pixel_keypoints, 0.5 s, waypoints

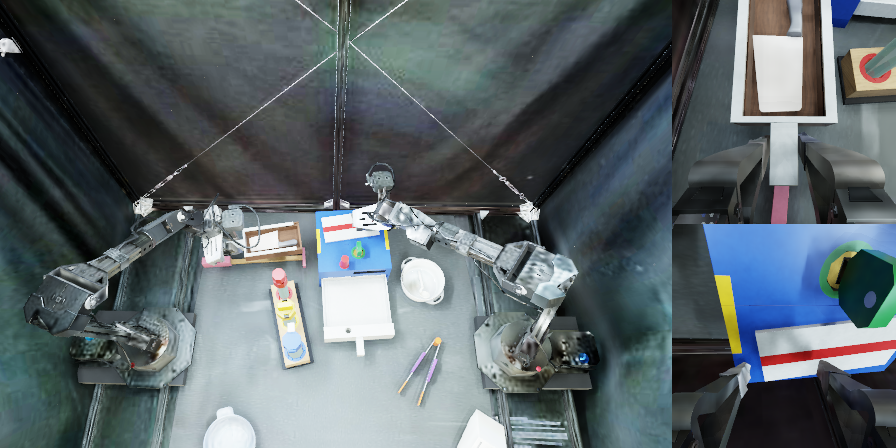R 94 -9 1217, -21 3 98, -97 6 -21, 60. L -267 59 1211, 51 31 80, 16 88 -45, 22. Camera 1228, 2 -44 -90

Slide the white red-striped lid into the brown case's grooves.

R547496508549496508518498506 L369513500403538504402527496
